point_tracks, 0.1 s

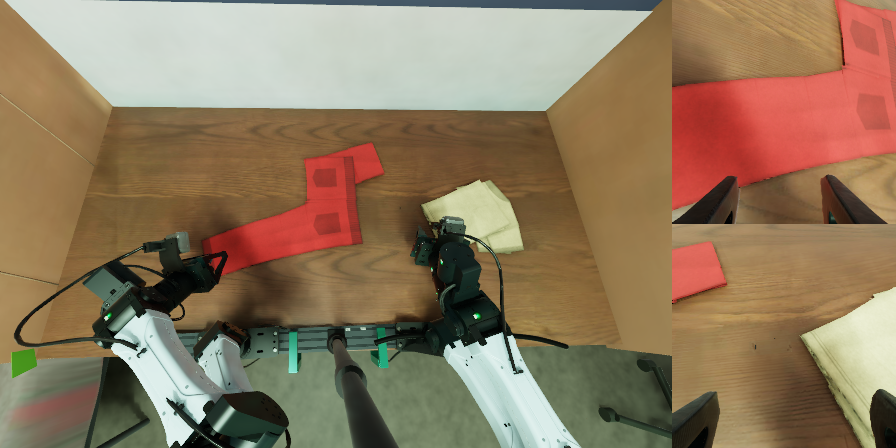R 243 21 667, 5 -60 80, 99 11 2, 71. L -281 78 621, 30 -43 85, 91 -15 -39, 39. Camera 785, 4 -32 -95
0: (446.9, 267.8, 0.571)
1: (415.4, 230.4, 0.666)
2: (451.5, 234.6, 0.668)
10: (172.4, 290.8, 0.519)
11: (224.3, 256.2, 0.609)
12: (205.7, 258.9, 0.633)

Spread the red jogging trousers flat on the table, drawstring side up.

0: (442.4, 260.3, 0.564)
1: (410.6, 227.3, 0.665)
2: (445.1, 231.0, 0.667)
10: (183.6, 291.5, 0.506)
11: (235.2, 252.5, 0.588)
12: (214.9, 252.9, 0.613)
